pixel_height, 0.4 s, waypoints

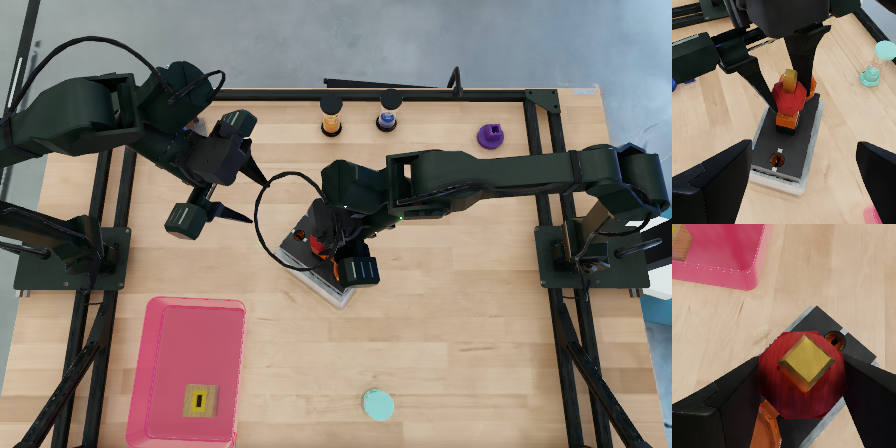R -24 731 210, -60 80 -9, -17 -1 99, 38. L -121 632 240, 66 70 -27, -37 0 -93, 55. Camera 932, -1 95 31, 100 1 0

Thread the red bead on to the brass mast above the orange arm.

R324241194500500501462 L253200300500500500501
